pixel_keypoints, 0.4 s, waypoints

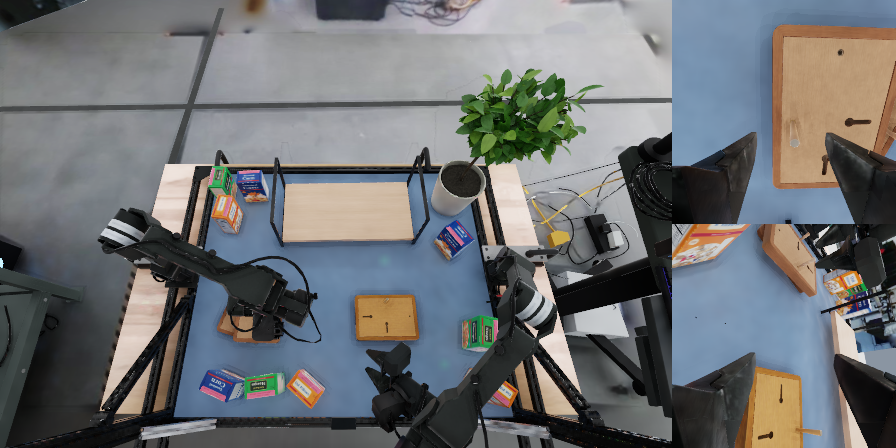R 80 319 727, -68 -31 67, -2 -90 -43, 53. L -160 214 804, -4 41 91, -100 -4 -3, 48. Camera 920, 0 -41 -91

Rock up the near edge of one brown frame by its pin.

R578758498534724502535686498 L432613525428625522450627522
